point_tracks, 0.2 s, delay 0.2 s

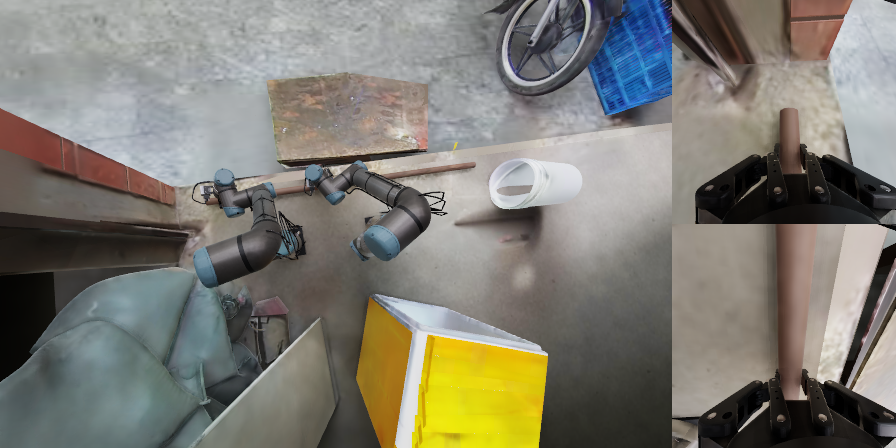R -16 -213 1347, 26 0 97, -16 -99 4, 35. L -583 -122 1269, -44 21 87, -17 -97 14, 35. Camera 1539, 9 -11 -99
0: (326.4, 180.7, 1.231)
1: (333.9, 189.3, 1.346)
2: (332.2, 179.3, 1.348)
10: (222.0, 192.4, 1.165)
11: (220.3, 194.7, 1.273)
12: (221.4, 205.1, 1.265)

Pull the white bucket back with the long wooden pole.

0: (326.3, 181.5, 1.238)
1: (334.3, 192.9, 1.352)
2: (331.7, 177.4, 1.355)
10: (222.3, 193.1, 1.170)
11: (220.3, 192.6, 1.281)
12: (222.1, 208.6, 1.269)
